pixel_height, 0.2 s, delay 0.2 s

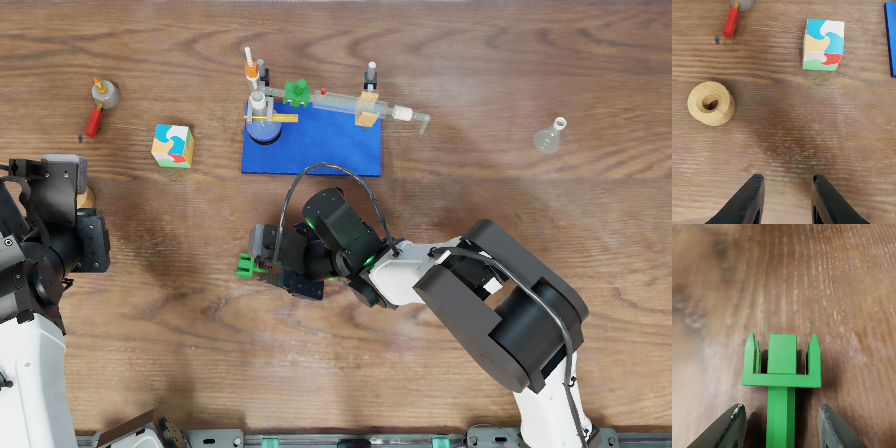R -98 892 237, -80 60 5, 7 1 100, 35. L -302 710 250, -1 77 63, 100 1 0, 24. Camera 906, 1 95 32, 100 -1 0

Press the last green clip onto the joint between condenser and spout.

R266268014499499500465 L088219195500500500501
